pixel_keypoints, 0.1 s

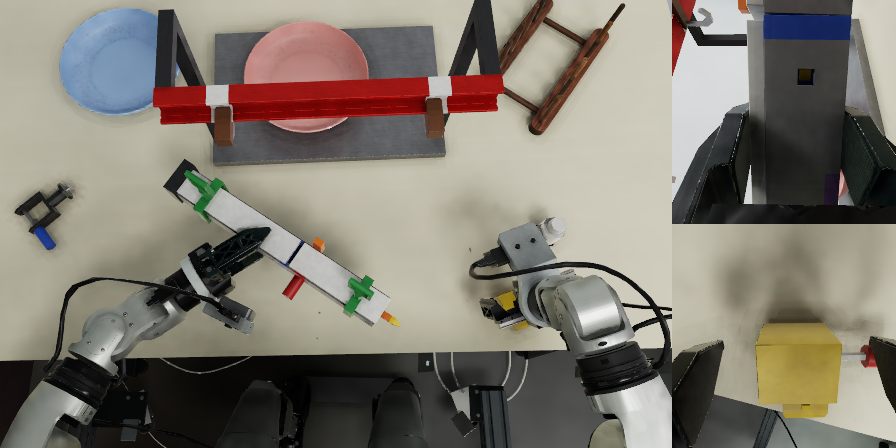R 241 97 793, -8 5 100, 94 -33 10, 82. L -89 17 726, 83 -54 13, 1 25 97, 41. Camera 830, 0 -28 -96

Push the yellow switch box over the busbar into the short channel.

R714618515639626513710588513 L346601500430523473427517528
